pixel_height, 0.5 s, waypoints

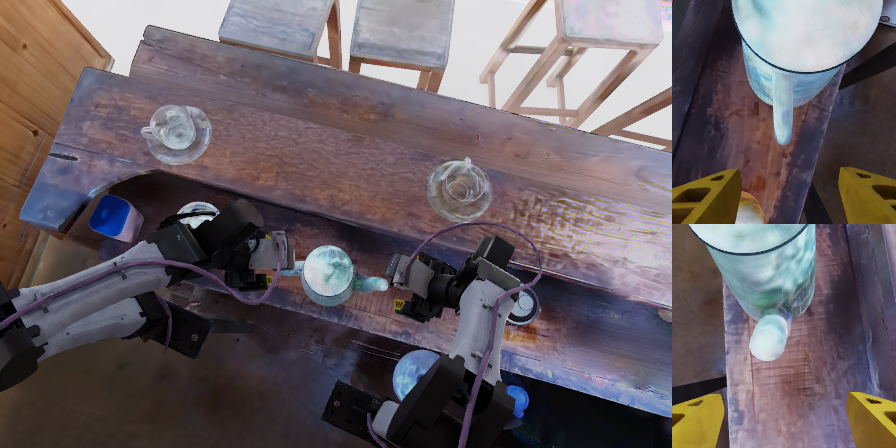R 135 918 94, -54 82 19, 34 1 94, 66. L -133 906 133, 46 89 -1, 6 -4 -100, 54. Camera 1121, 0 97 23, 100 0 0

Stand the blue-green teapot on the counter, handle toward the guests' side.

R401287207498500506499 L277262204505496496499
